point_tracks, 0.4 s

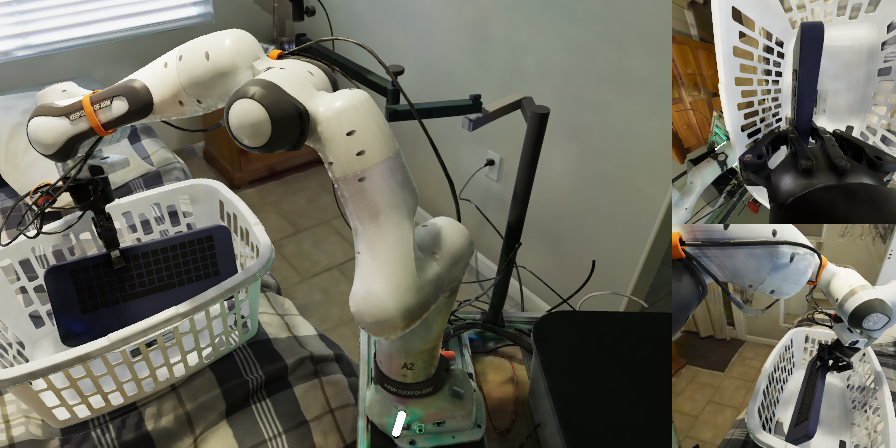R -438 71 1162, 24 93 27, -45 -14 88, 26. Camera 980, 0 -80 -60
0: (95.9, 203.2, 1.129)
1: (118.3, 262.0, 1.142)
2: (115.6, 257.4, 1.182)

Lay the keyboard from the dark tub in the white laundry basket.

0: (101.7, 227.9, 1.162)
1: (123.8, 282.9, 1.187)
2: (122.6, 280.6, 1.205)
